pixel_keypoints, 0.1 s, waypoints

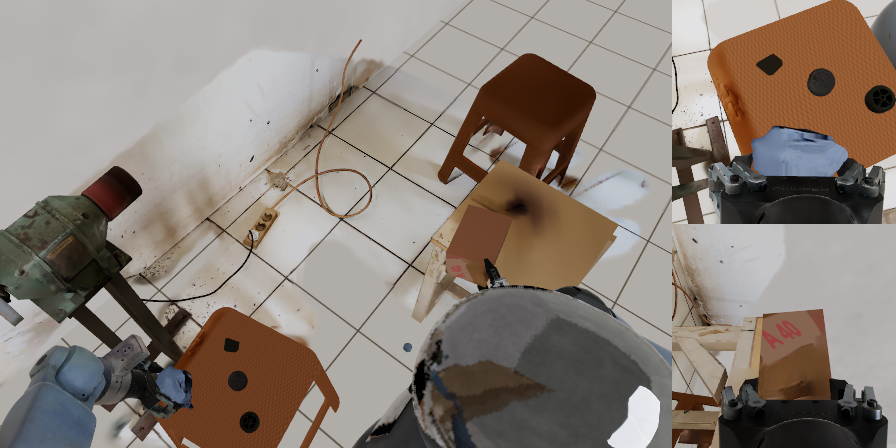R 334 101 1147, -24 -82 52, 0 -54 -84, 69. L -334 337 1027, 25 35 90, 61 67 -43, 87. Camera 1594, 0 -54 -84

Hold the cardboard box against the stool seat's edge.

R658647472628584458633569486 L308719505357753506334695504
